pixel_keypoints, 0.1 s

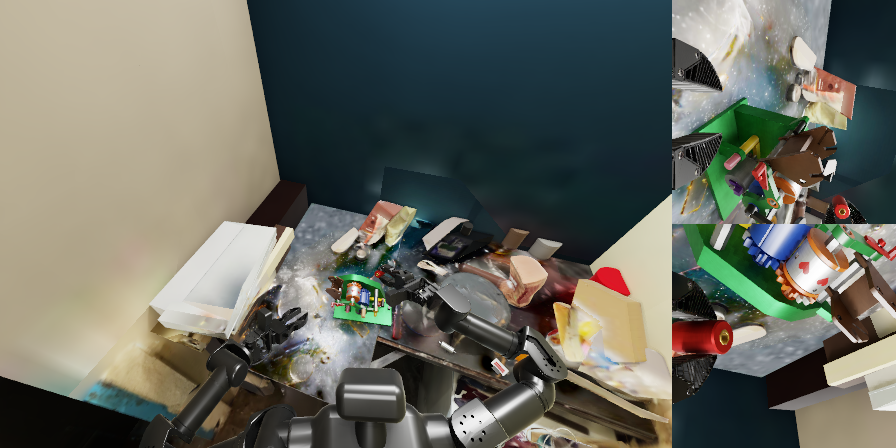R 192 205 1115, -52 -15 84, -13 -96 -26, 30. L -142 374 1104, 64 -27 72, 77 27 -58, 37. Camera 1192, 0 -70 -71

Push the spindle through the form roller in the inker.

R564585495543575492543569499 L444657500472639497461628503
